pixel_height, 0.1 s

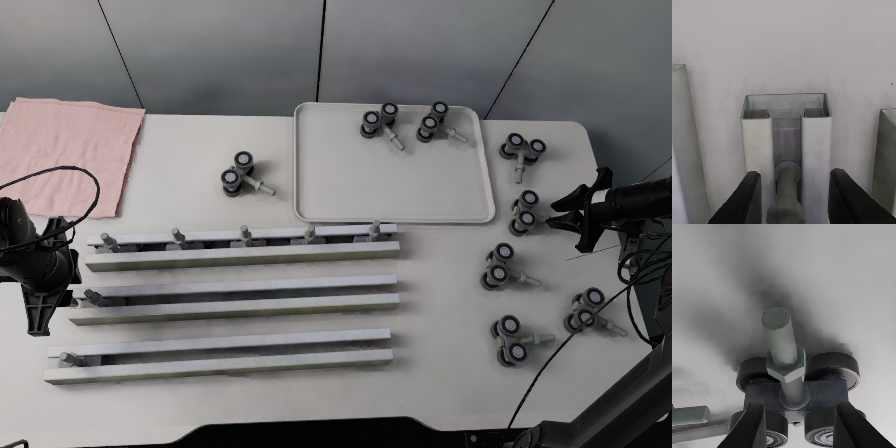R 468 780 395, -45 86 24, -42 3 -91, 29. L -332 750 223, 0 100 -1, -7 1 100, 30. Camera 843, 8 90 42, 100 -9 0

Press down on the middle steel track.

R550219031502499497501 L075298068499500500501
